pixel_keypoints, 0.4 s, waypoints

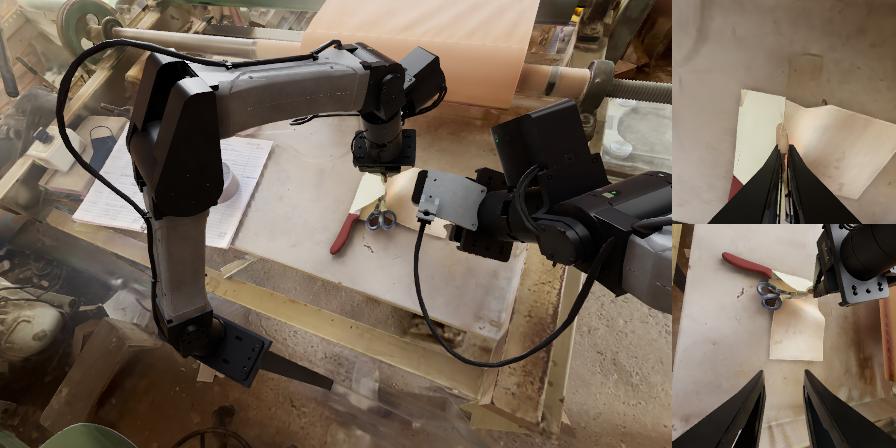R 171 -12 483, -20 -3 98, 25 -97 2, 36. L 97 -101 637, 19 31 93, 98 3 -22, 9. Camera 571, -20 -49 -85

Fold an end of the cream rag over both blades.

R678487500612517500623457500 L553384518560428520549429516
